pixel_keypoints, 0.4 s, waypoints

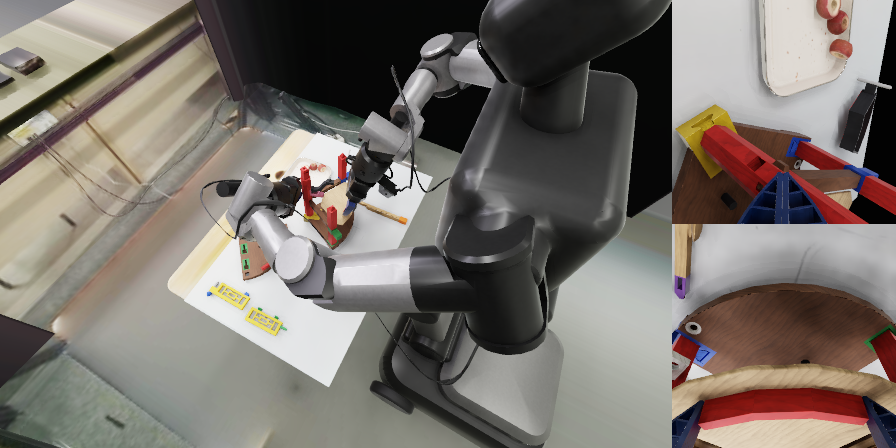R 31 -74 957, -28 45 85, -17 85 -50, 91. L -110 -89 955, 31 -15 94, 29 -92 -25, 0. Camera 910, 0 -51 -86

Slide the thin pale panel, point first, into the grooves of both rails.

R518430498508450488504478509 L446461500
